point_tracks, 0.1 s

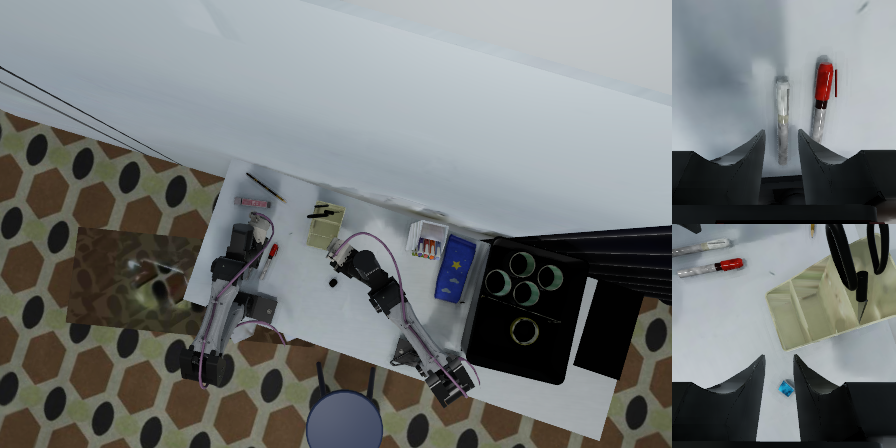R 1 90 1309, -70 -39 60, 55 -83 10, 26. L -260 88 1393, 13 -25 96, 92 38 -2, 30. Camera 1471, -1 -6 -100
0: (366.3, 273.1, 1.237)
1: (332.0, 261.0, 1.306)
2: (340.4, 248.0, 1.311)
10: (240.5, 265.2, 1.278)
11: (260.5, 255.2, 1.393)
12: (245.9, 249.1, 1.394)

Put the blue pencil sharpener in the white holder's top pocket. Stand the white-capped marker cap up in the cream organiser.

0: (368.5, 284.5, 1.244)
1: (337.2, 265.2, 1.315)
2: (348.9, 253.8, 1.319)
10: (240.5, 265.3, 1.278)
11: (260.6, 255.2, 1.393)
12: (245.8, 249.0, 1.394)
